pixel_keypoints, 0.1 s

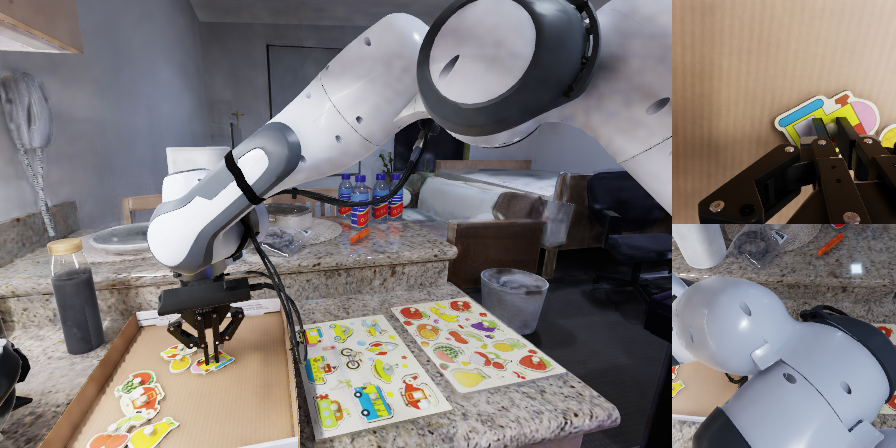R -236 249 617, 0 97 24, -93 9 -36, 12. Camera 413, 0 -97 -25

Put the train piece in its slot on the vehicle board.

R370606498381692494370696501
